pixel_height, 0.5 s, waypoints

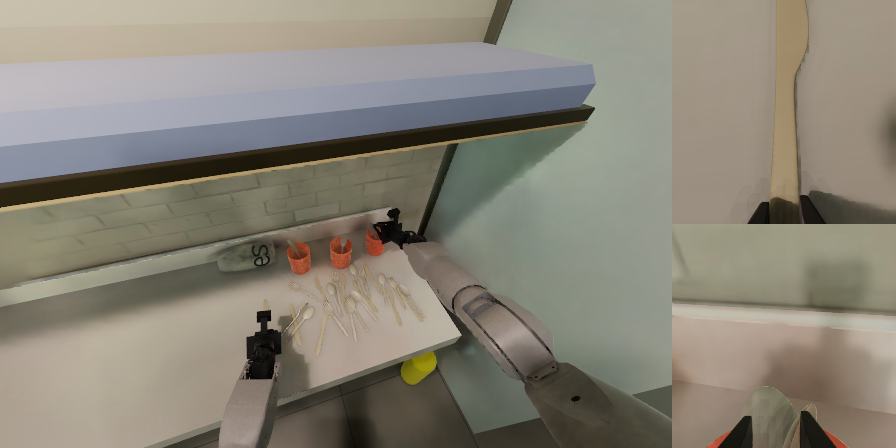R 178 709 722, -54 27 80, 84 13 52, 20. L -243 836 322, -27 69 67, 96 17 20, 12. Base. Camera 849, 0 70 72, 100 0 0

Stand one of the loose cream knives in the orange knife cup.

R376223163499501500501 L265332032499500500495 B500500501
